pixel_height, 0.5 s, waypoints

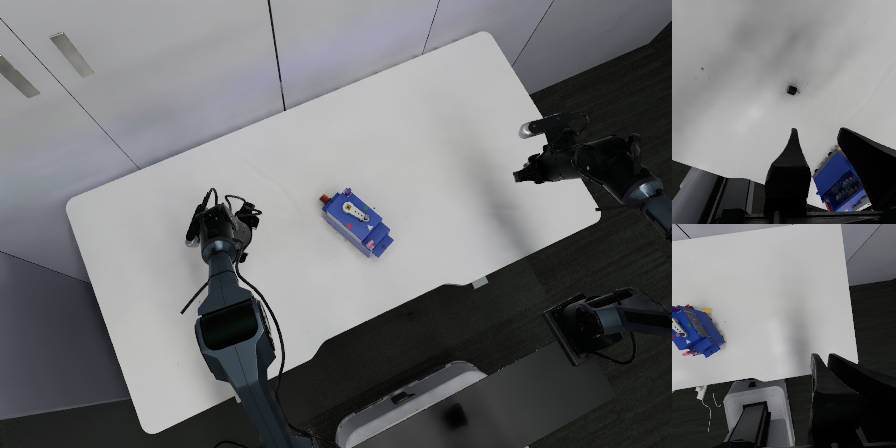R 413 951 380, -9 95 30, 94 -2 33, 16. L -170 1124 270, 12 99 10, 30 -13 94, 52. Camera 1229, 2 96 27, 100 -2 0

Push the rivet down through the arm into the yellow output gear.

R534167277500500500501 L236246081498450492501
